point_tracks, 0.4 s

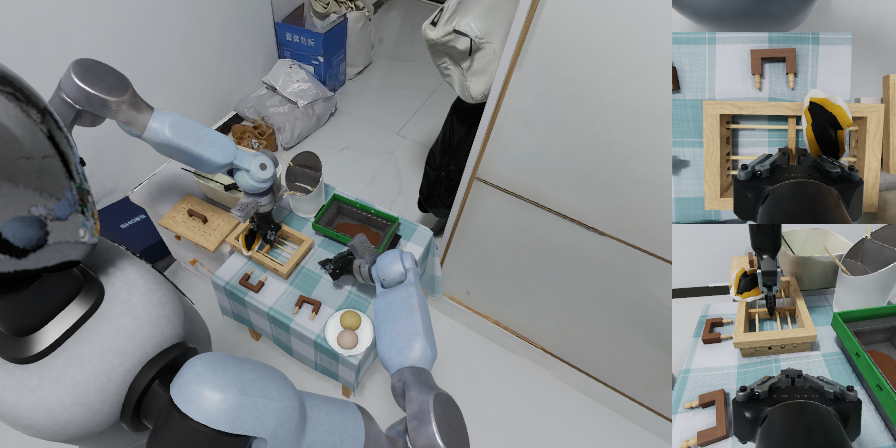R -43 108 1140, -59 2 81, 63 -61 48, 1. L -191 62 1202, 0 62 78, -85 -41 33, 10. Camera 1001, 0 -62 -78
0: (346.9, 265.8, 1.043)
1: (317.8, 265.8, 1.135)
2: (322.7, 260.8, 1.145)
10: (264.6, 219.4, 1.108)
11: (266.1, 243.2, 1.207)
12: (274.2, 247.6, 1.197)

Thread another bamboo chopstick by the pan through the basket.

0: (353.0, 278.1, 1.007)
1: (328.8, 270.6, 1.111)
2: (335.2, 266.9, 1.118)
10: (264.5, 219.4, 1.108)
11: (267.4, 243.9, 1.205)
12: (272.8, 246.9, 1.198)
